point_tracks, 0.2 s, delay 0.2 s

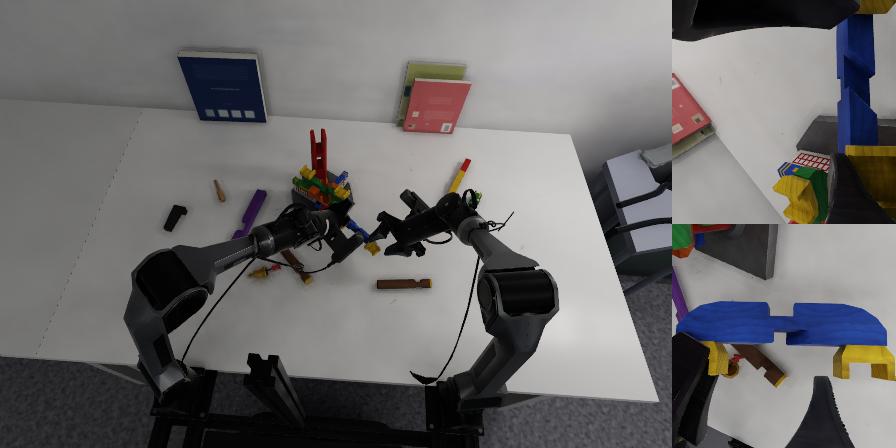R 108 46 960, -61 32 72, 72 61 34, 49. L 11 -8 955, 37 -8 92, -68 65 33, 26. Camera 948, 2 -51 -86
0: (418.5, 227.3, 0.873)
1: (370.8, 234.5, 0.948)
2: (390.4, 251.6, 0.971)
10: (320.0, 224.6, 0.844)
11: (334.0, 226.6, 0.962)
12: (347.1, 214.3, 0.947)

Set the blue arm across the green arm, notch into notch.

0: (431.6, 213.8, 0.847)
1: (377.1, 217.2, 0.906)
2: (395.2, 225.6, 0.953)
10: (304.7, 212.3, 0.816)
11: (325.9, 210.4, 0.929)
12: (329.6, 203.0, 0.923)
